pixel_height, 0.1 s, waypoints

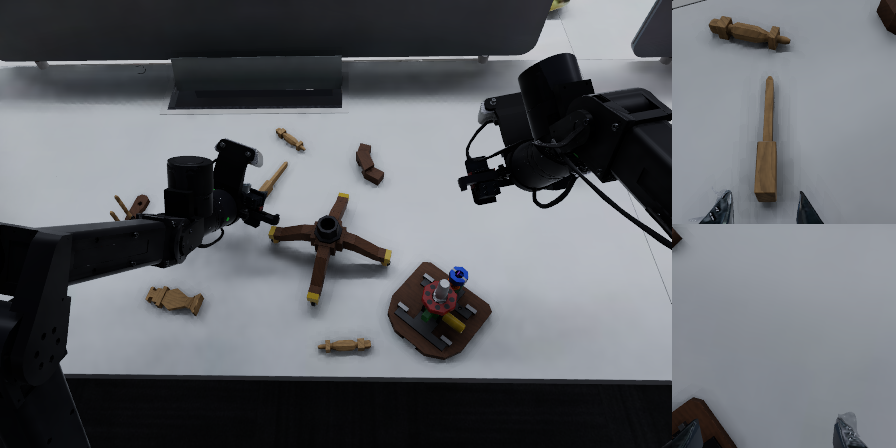R 219 542 411, -9 91 41, 98 0 21, 64. L -160 663 496, 36 58 73, 90 0 -44, 30. Camera 707, -2 84 54, 100 3 0

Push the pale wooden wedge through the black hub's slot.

R501185165500501500501 L258191036500500500501
